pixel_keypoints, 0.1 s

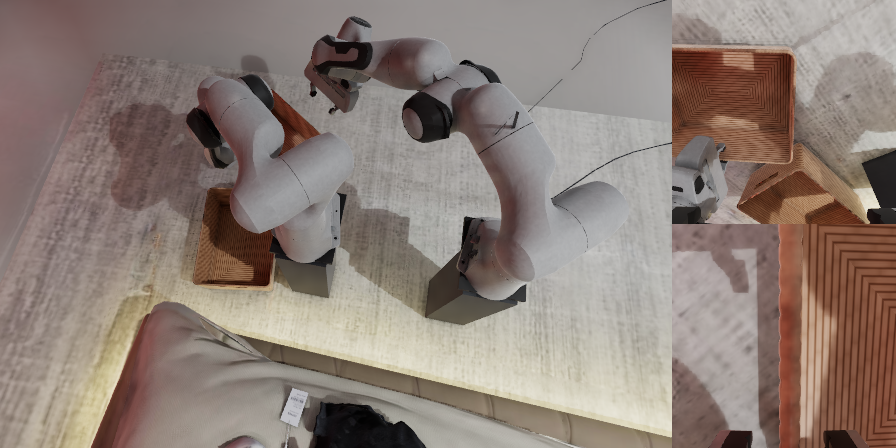R -345 -269 1574, 13 39 91, 72 -67 18, 34. L -44 -402 1312, -40 57 72, 69 70 -18, 78. Camera 1493, 0 -35 -94

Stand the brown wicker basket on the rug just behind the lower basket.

R402369492406404492419388493 L501273500498334499476303501
